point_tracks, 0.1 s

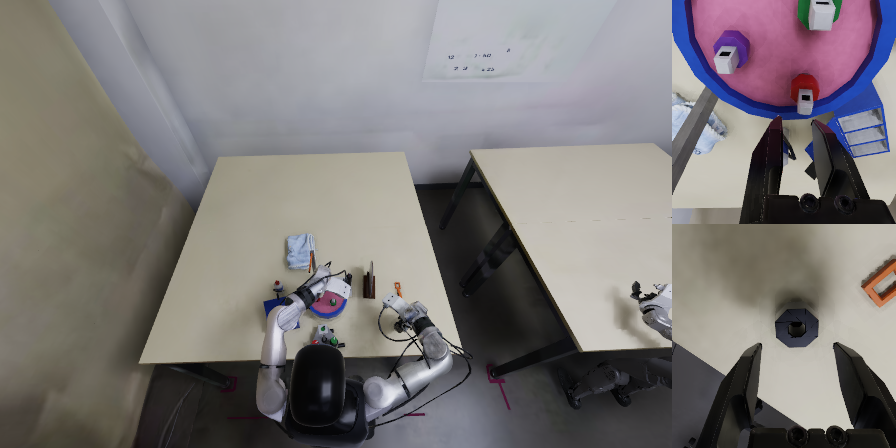R 248 380 1001, -8 56 82, 70 -56 45, 50. L -71 254 997, -19 52 83, -32 77 -55, 21. Camera 1072, -2 -62 -79
0: (412.5, 316.9, 0.902)
1: (396.8, 332.8, 0.985)
2: (407.8, 319.1, 1.017)
10: (321.4, 281.3, 0.897)
11: (314.8, 297.4, 0.986)
12: (318.8, 287.3, 1.008)

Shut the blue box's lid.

10: (325.8, 279.7, 0.863)
11: (320.3, 288.8, 0.969)
12: (325.0, 278.0, 0.983)
